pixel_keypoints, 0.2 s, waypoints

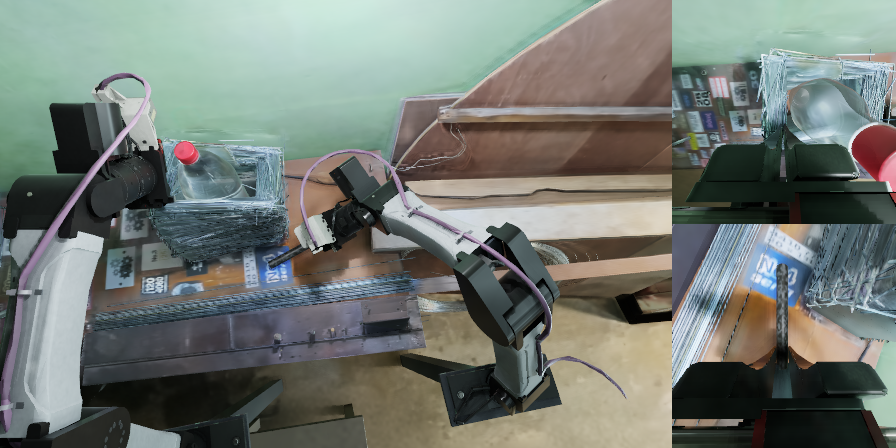R -36 31 820, -71 43 56, -49 -87 5, 19. L -292 -61 621, -7 -29 95, 100 -6 6, 2. Camera 814, 0 -30 -95

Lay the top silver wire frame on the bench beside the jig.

R523478448483520455479507453 L280466414322427422312428422
